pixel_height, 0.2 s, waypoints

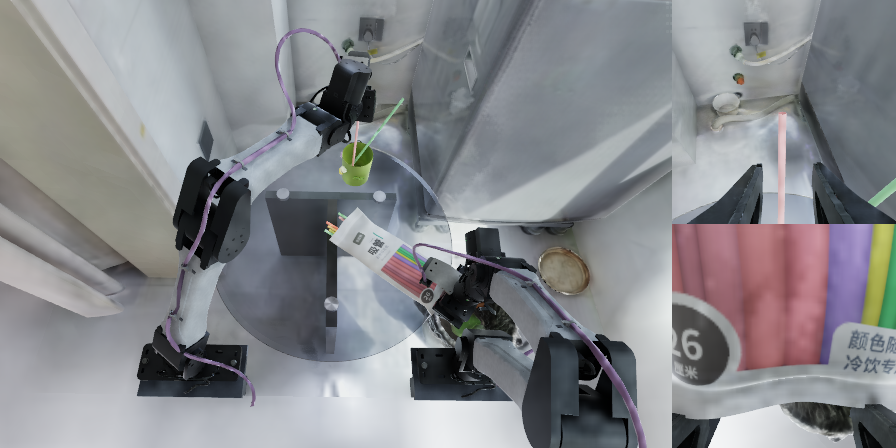R 272 837 235, -11 99 9, 60 -1 80, 71. L 62 619 644, 27 45 85, 96 -11 -25, 25. Camera 859, 2 89 45, 100 -2 0

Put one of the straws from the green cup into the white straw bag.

R449301022501501500499 L360091219500499500501
